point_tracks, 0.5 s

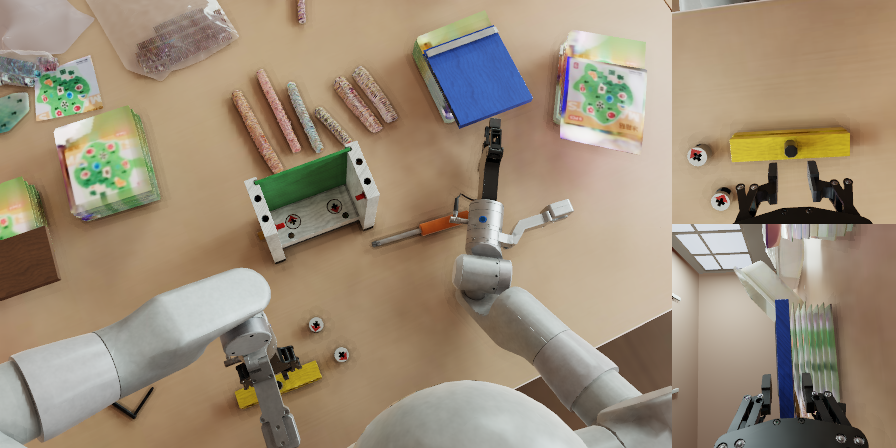R 272 -161 1152, 14 -95 28, 0 28 96, 28. L -97 235 1022, 9 50 86, -93 34 -10, 28. Camera 1126, 0 -28 -96
0: (487.3, 196.5, 1.118)
1: (495.7, 125.8, 1.128)
2: (489.4, 137.3, 1.175)
10: (258.4, 350.4, 0.918)
11: (258.4, 381.7, 1.020)
12: (287.7, 370.5, 1.024)

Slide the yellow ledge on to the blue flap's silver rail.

0: (488.4, 174.0, 1.128)
1: (494.9, 108.0, 1.152)
2: (492.3, 113.1, 1.171)
10: (263.7, 360.5, 0.954)
11: (271.5, 387.4, 1.056)
12: (283.3, 382.8, 1.059)
